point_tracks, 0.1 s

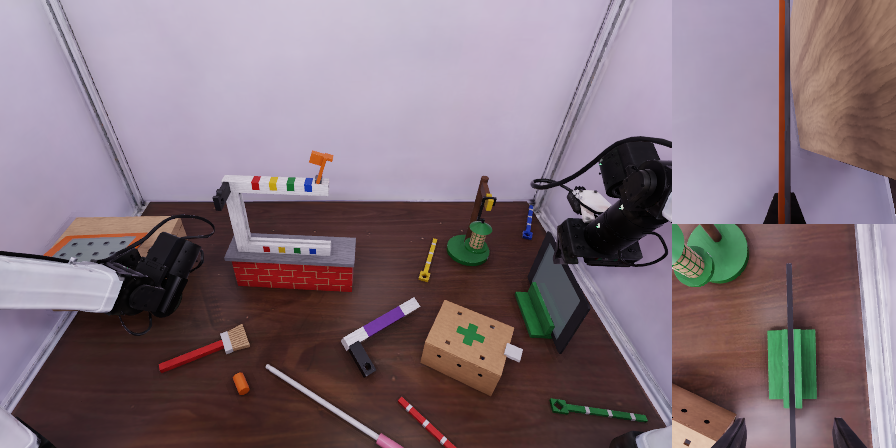R 421 61 677, 4 44 89, 100 4 -7, 54. L -428 80 710, -83 -22 52, 11 84 53, 4. Camera 663, -1 -77 -64
0: (615.9, 229.0, 0.570)
1: (552.7, 257.4, 0.680)
2: (596.1, 259.5, 0.675)
10: (141.4, 286.7, 0.648)
11: (107.3, 272.3, 0.716)
12: (101.9, 262.2, 0.704)

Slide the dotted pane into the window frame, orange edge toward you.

0: (615.9, 229.0, 0.570)
1: (552.5, 257.4, 0.680)
2: (596.4, 259.5, 0.674)
10: (139.6, 279.7, 0.640)
11: (103.5, 263.9, 0.705)
12: (98.4, 255.5, 0.694)
